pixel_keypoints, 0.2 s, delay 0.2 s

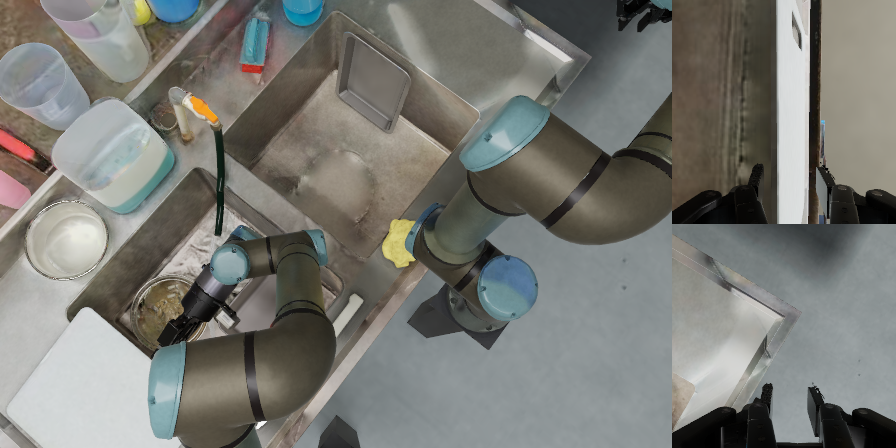R 566 -382 1110, 0 22 98, 99 14 -3, 31. L -368 276 1235, -61 79 4, -13 -6 -99, 46. Camera 1575, 0 -22 -98

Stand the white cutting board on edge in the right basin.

R829146500780199500810204500 L356639506317709509329701503
